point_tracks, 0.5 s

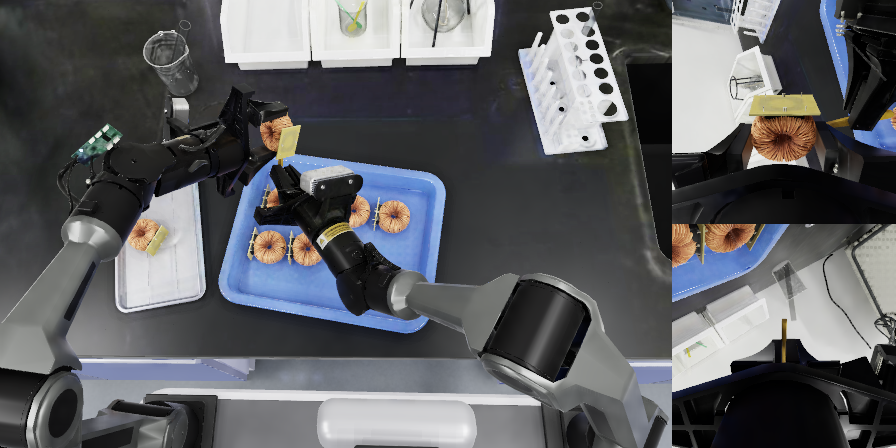R -77 -73 796, -53 -70 48, -79 20 -58, 4. L -88 -128 738, 63 -36 69, -26 74 62, 53. Camera 856, -7 -36 -93
0: (326.8, 231.3, 0.738)
1: (291.2, 173.5, 0.803)
2: (277.8, 175.8, 0.789)
10: (202.7, 155.1, 0.655)
11: (267.6, 152.9, 0.761)
12: (277.2, 107.9, 0.715)

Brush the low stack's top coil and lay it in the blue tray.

0: (336.3, 218.3, 0.750)
1: (298.5, 162.1, 0.812)
2: (287.3, 164.9, 0.801)
10: (203.3, 155.9, 0.657)
11: (270.8, 142.4, 0.750)
12: (275.2, 122.4, 0.729)
